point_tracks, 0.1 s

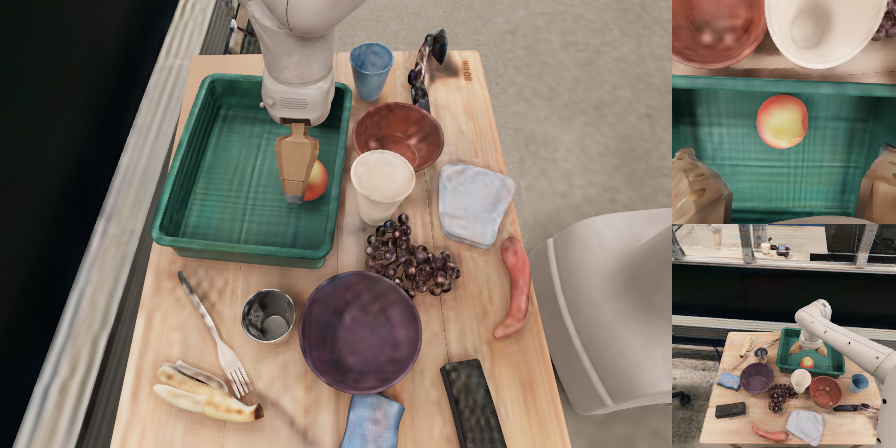R -49 -108 626, 0 46 89, -7 88 -46, 145. Camera 623, 0 -46 -89
0: (296.0, 88.4, 0.519)
1: (308.3, 106.5, 0.664)
2: (296.2, 198.3, 0.587)

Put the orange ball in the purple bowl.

0: (295.8, 94.5, 0.528)
1: (307.7, 113.7, 0.670)
2: (296.5, 199.1, 0.598)
